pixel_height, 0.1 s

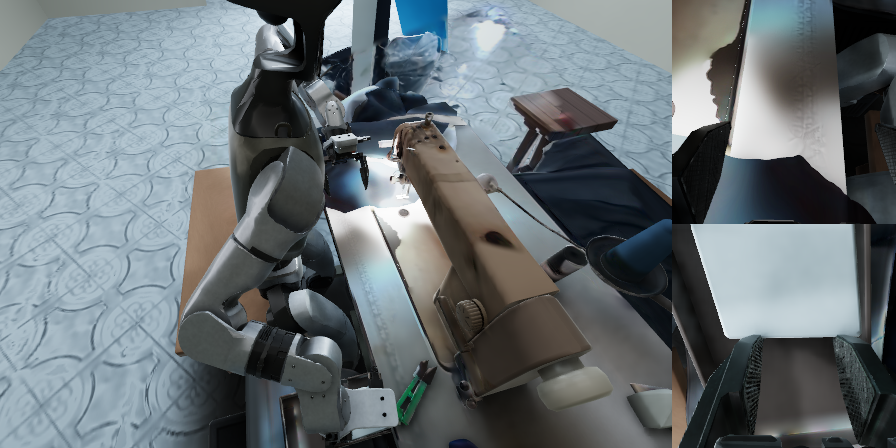R 13 611 74, 16 99 3, 6 2 -100, 37. L 25 500 505, 21 62 -75, -96 -1 -27, 82. Camera 587, 0 78 63, 100 0 0

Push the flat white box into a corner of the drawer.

R343415004500501496499 L347188086500500500501
